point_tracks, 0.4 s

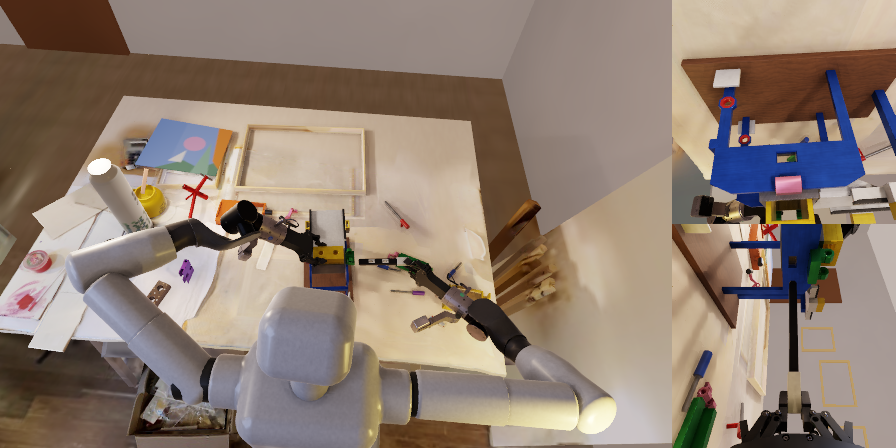R 208 116 1181, -73 -57 38, 3 -58 -82, 12. L -43 78 1122, 73 37 58, -2 -83 55, 42. Camera 1152, 3 -57 -82
0: (442.5, 290.5, 1.136)
1: (407.2, 266.8, 1.194)
2: (409.1, 261.3, 1.168)
10: (285.6, 237.1, 1.053)
11: (320.5, 242.7, 1.140)
12: (320.5, 262.5, 1.105)

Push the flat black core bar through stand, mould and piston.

0: (442.5, 290.4, 1.136)
1: (407.6, 265.8, 1.190)
2: (408.8, 262.3, 1.173)
10: (286.7, 238.0, 1.056)
11: (320.9, 245.6, 1.141)
12: (321.0, 261.4, 1.113)
